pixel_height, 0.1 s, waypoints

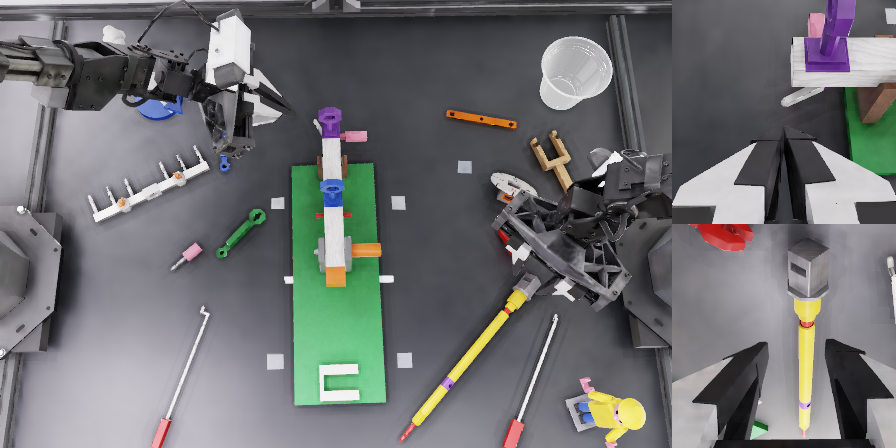R 228 723 144, -16 97 -19, 73 -1 -68, 31. L -79 731 374, 82 58 2, 4 -1 -100, 0. Camera 800, -1 96 29, 100 1 0

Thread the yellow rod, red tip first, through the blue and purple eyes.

R533285072500499497501 L284114068500499499500
